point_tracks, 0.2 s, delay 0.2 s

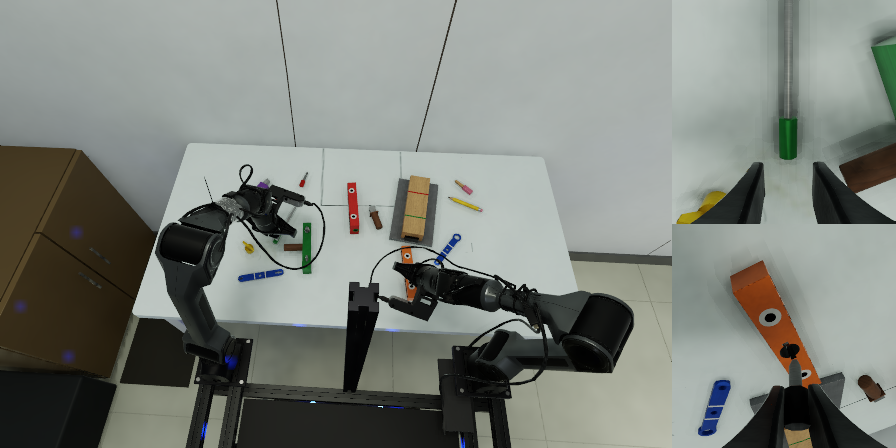R 205 128 984, -9 2 100, -93 -36 -8, 13. L -177 26 1090, 5 41 91, 92 34 -20, 27. Camera 1016, -1 -49 -87
0: (433.4, 281.0, 0.864)
1: (423.4, 277.2, 0.985)
2: (411.3, 272.5, 0.982)
10: (263.6, 214.5, 0.981)
11: (280.3, 236.1, 1.086)
12: (265.4, 230.3, 1.095)

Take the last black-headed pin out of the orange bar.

0: (441.7, 279.1, 0.864)
1: (423.9, 276.1, 0.983)
2: (418.1, 271.0, 0.981)
10: (263.6, 214.5, 0.981)
11: (280.4, 236.2, 1.086)
12: (265.3, 230.3, 1.095)
